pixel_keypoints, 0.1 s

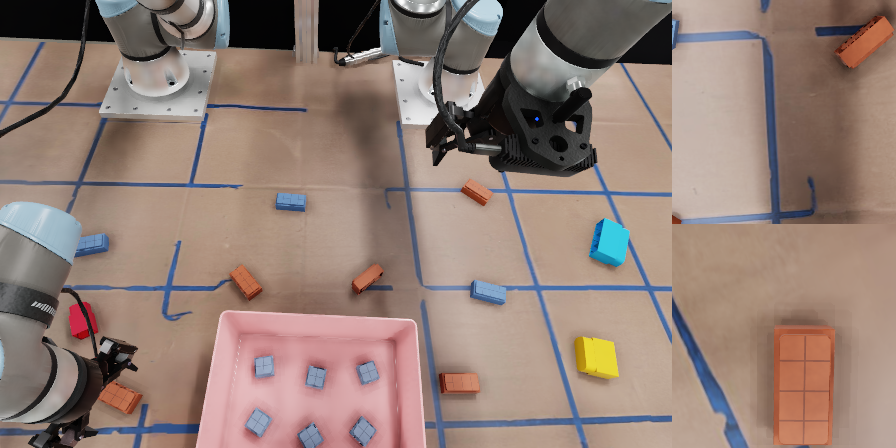R -334 261 569, -6 49 87, 37 -80 48, 87. L 178 -83 521, -12 36 93, -99 -8 -10, 88. Camera 714, 6 -49 -87

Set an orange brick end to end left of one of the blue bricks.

R232742526260790538289722505
